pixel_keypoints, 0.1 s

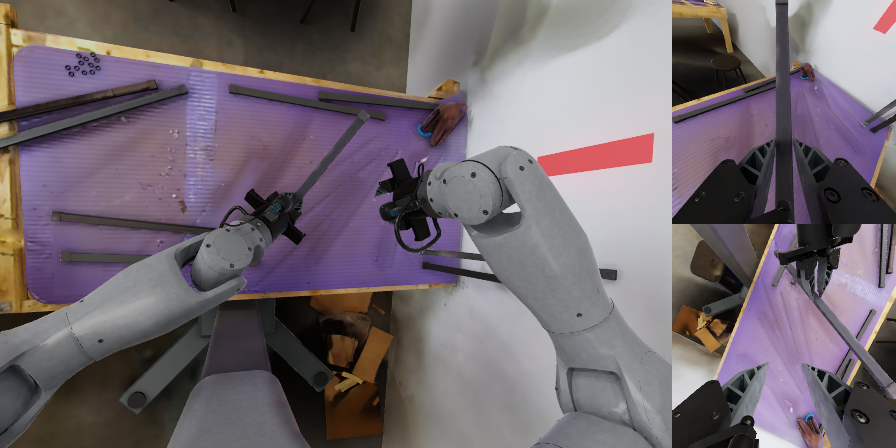R 89 -36 637, -42 4 91, -36 -93 -12, 39. L -90 -53 731, 38 -48 79, 76 65 3, 20. Camera 967, 28 2 -96

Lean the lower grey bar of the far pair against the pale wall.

R586462500551491499542453500 L459518440495492449491480448
